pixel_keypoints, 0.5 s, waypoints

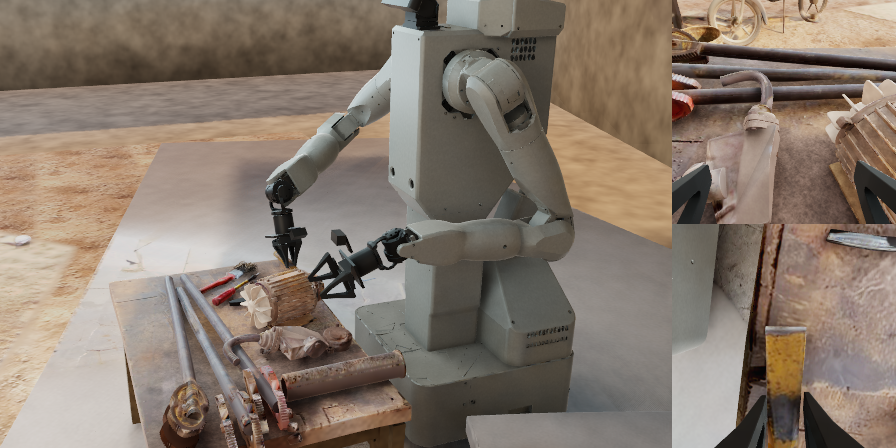R -131 113 2182, 16 98 7, -88 18 -45, 23. L -40 144 1766, -88 45 -15, -33 -33 89, 89. Camera 889, 0 -94 -34

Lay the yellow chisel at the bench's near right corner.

R448505501458564499451566503 L528555499
